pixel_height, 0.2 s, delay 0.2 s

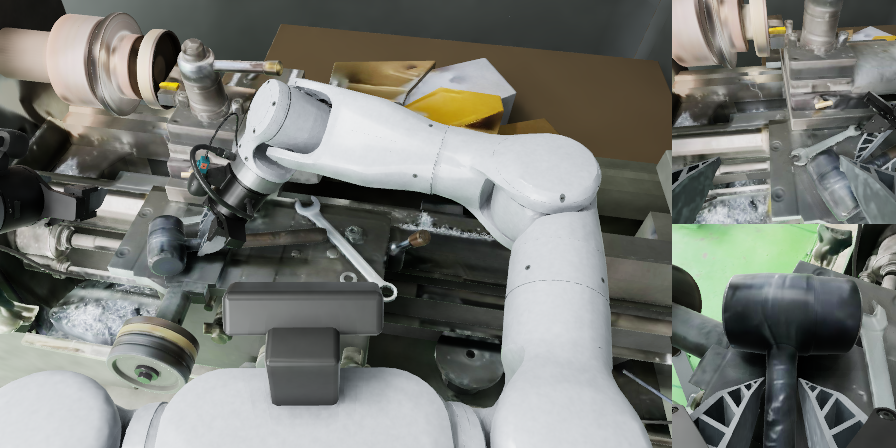R -189 642 533, -57 81 -14, -23 1 97, 22. L -321 498 500, 19 59 78, 97 1 -25, 78. Camera 676, 1 74 67, 100 -2 0

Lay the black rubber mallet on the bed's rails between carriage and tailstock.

R227240066499511504478
